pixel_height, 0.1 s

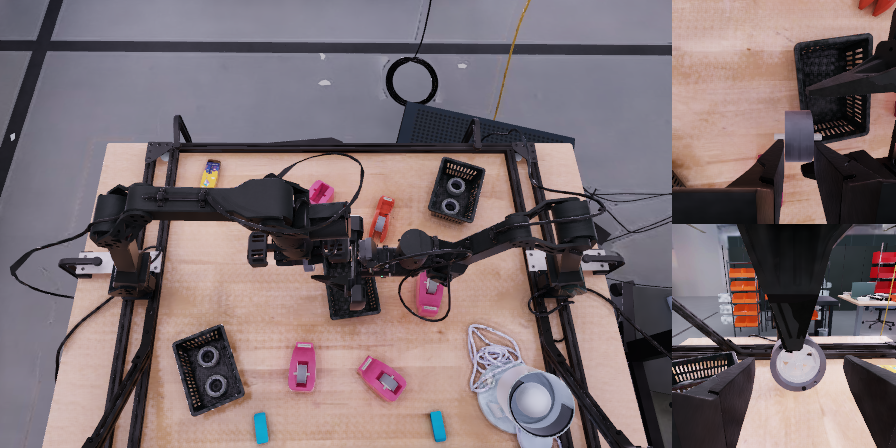R -12 881 302, -100 0 -1, -1 0 100, 54. L -33 859 298, 17 98 1, 98 -17 1, 18. Camera 1060, 2 92 40, 100 -3 0

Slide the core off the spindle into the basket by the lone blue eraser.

R316263178500500500499 L307261202500500500482
